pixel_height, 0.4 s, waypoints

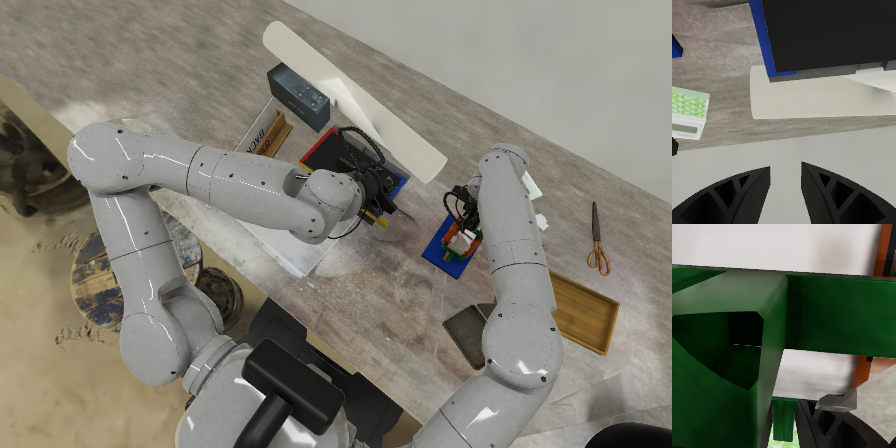R 357 854 343, 21 98 7, -81 13 58, 10. L 100 705 366, 49 67 55, -72 -5 69, 27. Camera 954, 0 94 34, 100 0 0

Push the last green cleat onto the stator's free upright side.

R478214101500499500490 L383176249500500500499
